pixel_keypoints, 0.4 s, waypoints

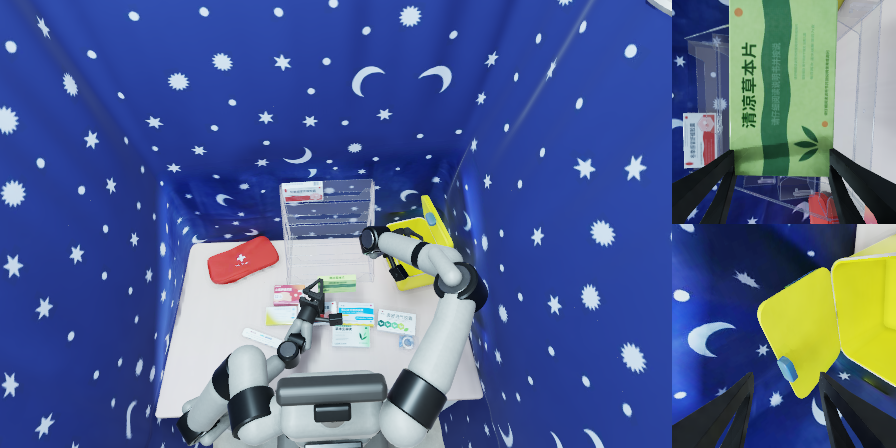R 235 52 1176, 83 -5 55, -51 30 80, 52. L -49 206 1270, 36 -71 60, 3 65 76, 68. Camera 1321, 0 -55 -84

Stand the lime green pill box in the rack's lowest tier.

R527520503564538503545534509 L470640500486603497484583503
